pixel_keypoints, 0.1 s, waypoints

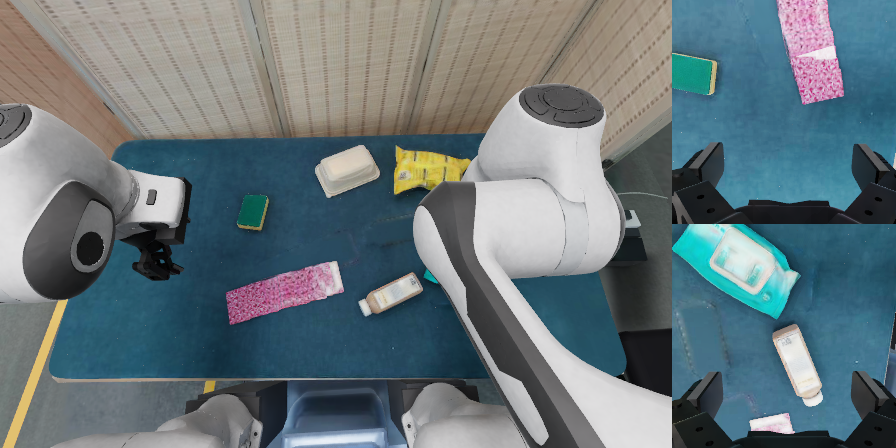R 218 32 586, 5 43 90, 5 90 -43, 85. L -278 36 582, 5 36 93, 3 93 -36, 85. Camera 864, -3 -38 -93

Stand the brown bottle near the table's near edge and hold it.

R591539633581527605597600620
